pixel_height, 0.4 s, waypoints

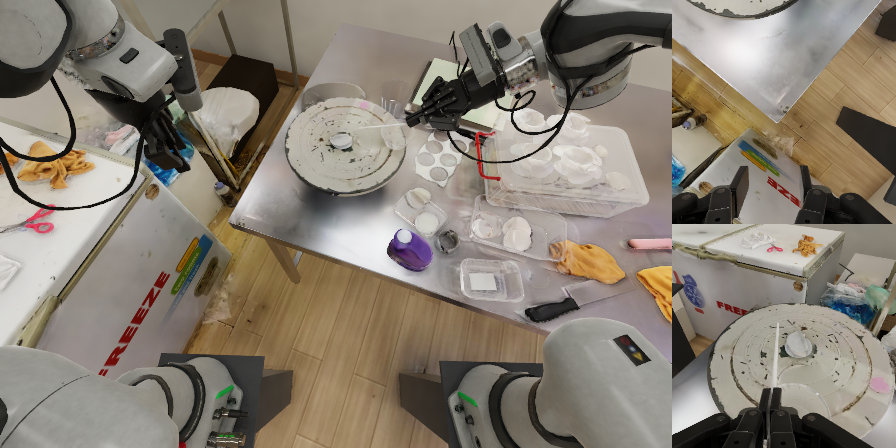R 160 489 472, -82 56 -8, -11 -2 99, 5. L -277 411 321, -1 100 2, 33 2 -94, 47. Camera 701, -1 91 42, 100 1 0

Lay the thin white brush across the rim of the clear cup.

R412120190497496498495 L180156290500500500499
